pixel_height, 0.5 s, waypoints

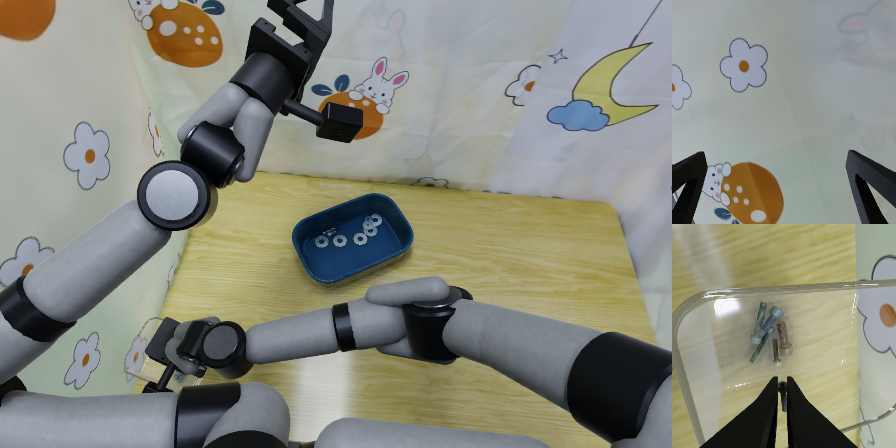R -278 773 207, -31 94 11, -89 -33 32, 6. L -27 283 449, 46 -8 88, -32 91 25, 89. Camera 830, 0 84 54, 100 0 0

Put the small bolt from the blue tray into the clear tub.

R181356044501499501494 L313025547500500500499
